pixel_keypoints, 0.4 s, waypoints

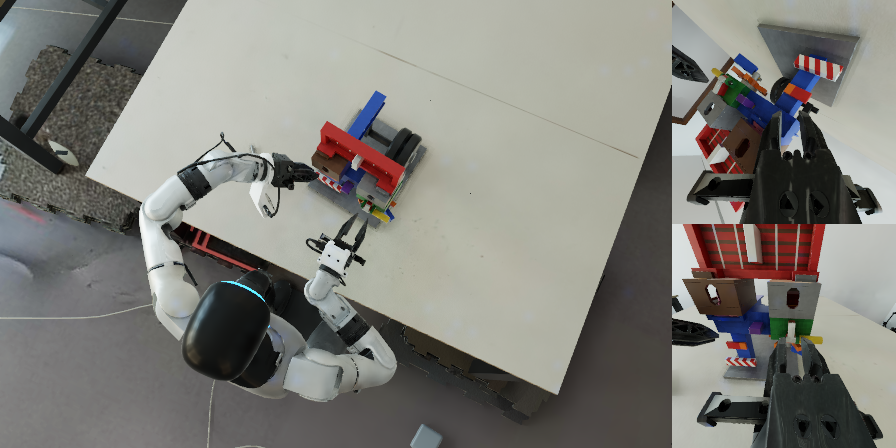R 50 -7 1278, 50 -85 17, 86 49 -11, 20. L -53 -111 1329, 83 1 56, -48 -50 72, 22. Camera 1398, 0 -23 -97

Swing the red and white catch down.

R495566496517486497535503496 L427419500470417502481431498
